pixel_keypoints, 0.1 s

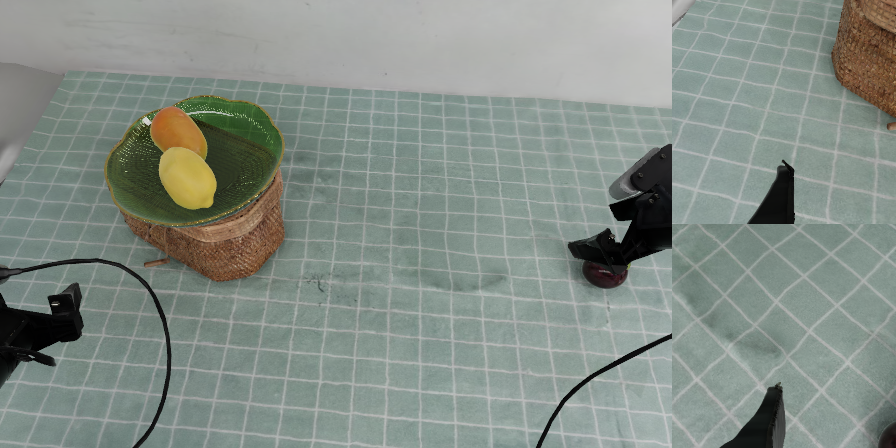R 351 7 695, -39 8 92, 77 -52 38, 92. L -346 86 604, -12 -34 93, 99 -12 8, 80. Camera 739, 0 -57 -82

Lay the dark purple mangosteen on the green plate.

R871512513763560511810489512 L151702500248603500156620499
